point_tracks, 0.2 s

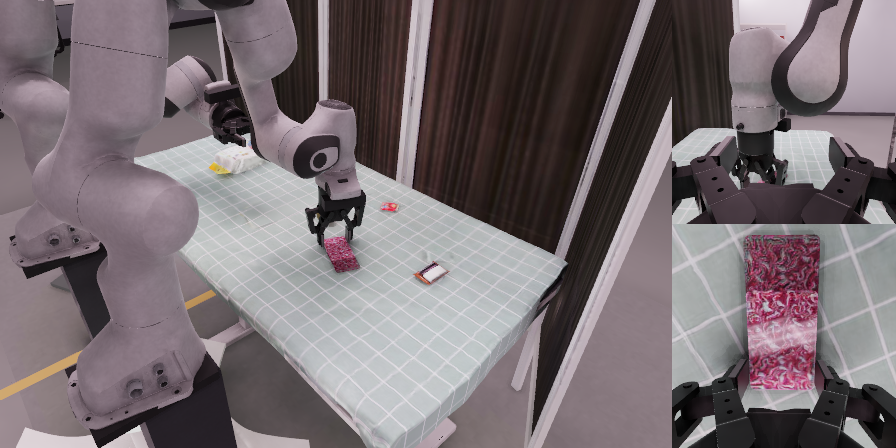R -3 33 1128, 0 83 56, -96 16 -24, 56. L -182 -203 1111, 66 43 -62, -75 37 -54, 76. Camera 679, 0 -83 -56
0: (335.0, 194.6, 1.060)
1: (350.0, 235.4, 1.137)
2: (319.5, 240.7, 1.119)
10: (231.6, 121.9, 1.185)
11: (240.5, 142.8, 1.085)
12: (275.2, 131.9, 1.137)

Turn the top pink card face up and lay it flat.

0: (335.1, 194.4, 1.060)
1: (348.3, 235.5, 1.136)
2: (321.4, 240.2, 1.120)
10: (231.6, 121.9, 1.185)
11: (240.6, 142.7, 1.085)
12: (275.2, 131.8, 1.137)
